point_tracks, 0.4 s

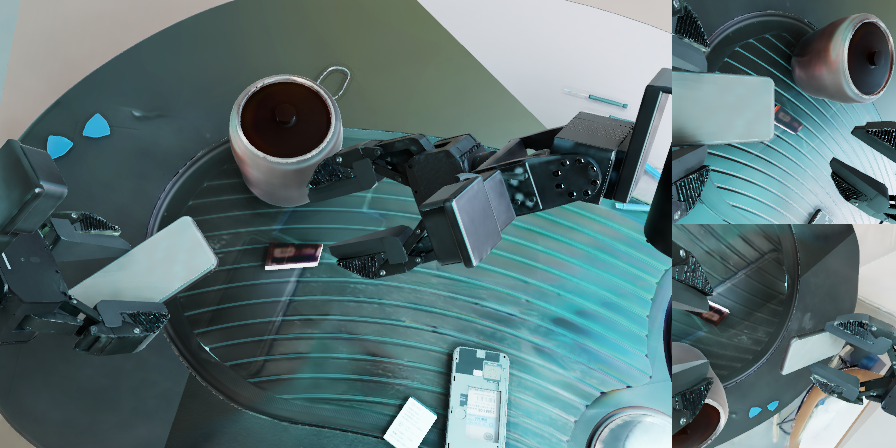R -7 -2 644, -79 20 58, -37 -91 -18, 45. L -181 51 634, 52 5 85, 55 74 -38, 64. Camera 708, 5 -38 -92
0: (438.4, 193.8, 0.574)
1: (340.8, 253.2, 0.649)
2: (315.7, 191.0, 0.638)
10: (27.9, 281.5, 0.531)
11: (164.4, 314.0, 0.618)
12: (124.8, 244.8, 0.649)

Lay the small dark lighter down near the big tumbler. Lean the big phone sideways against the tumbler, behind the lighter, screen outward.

0: (444.7, 185.9, 0.556)
1: (341.2, 240.1, 0.634)
2: (308.6, 184.0, 0.604)
10: (43.8, 269.9, 0.531)
11: (177.0, 282.5, 0.617)
12: (156.5, 248.7, 0.636)
